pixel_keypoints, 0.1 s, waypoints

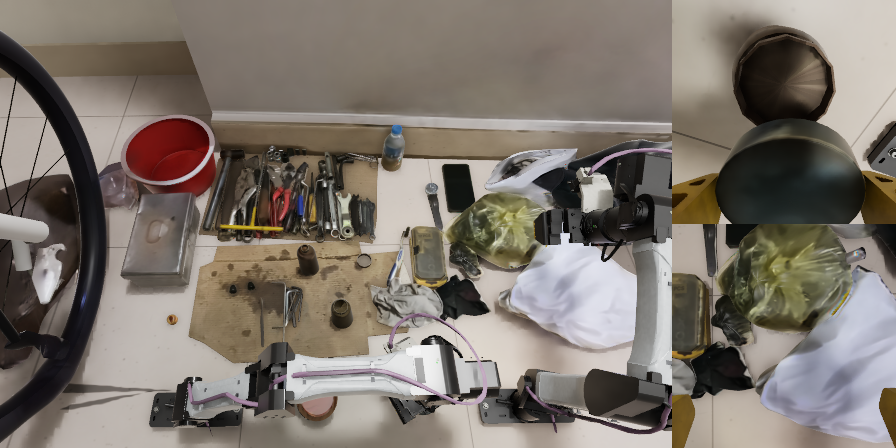R 449 10 788, -2 7 100, 100 -3 2, 94. L 167 335 794, 9 50 86, 89 -44 16, 68. Camera 994, -1 -51 -86

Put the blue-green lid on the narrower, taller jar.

R773502500 L587731512599732509564763510
